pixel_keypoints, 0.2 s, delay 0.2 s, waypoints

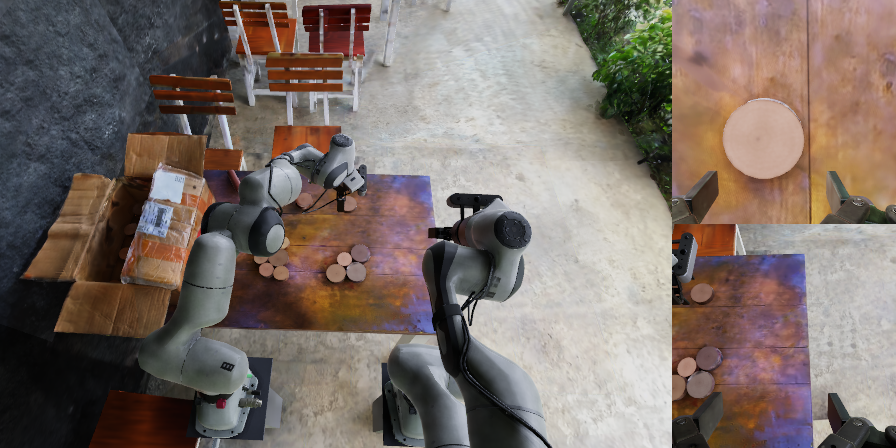R 317 30 1019, 1 5 100, 100 4 -1, 88. L 20 -87 1482, 0 52 86, -4 85 -52, 88. Camera 1277, 1 -50 -86

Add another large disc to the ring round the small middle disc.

R630514500594515500636517500 L504438502503480505504450500
